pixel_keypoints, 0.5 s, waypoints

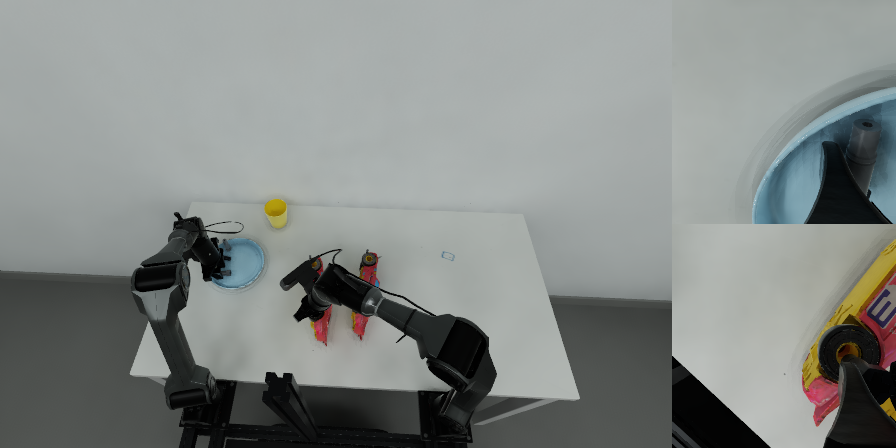R -53 202 903, -19 38 91, 73 -56 39, 20. L -368 147 1122, 11 61 78, -6 -78 62, 35. Camera 1023, -1 -57 -82

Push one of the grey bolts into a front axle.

R487606505475624507483613502 L370540501388559502384586497
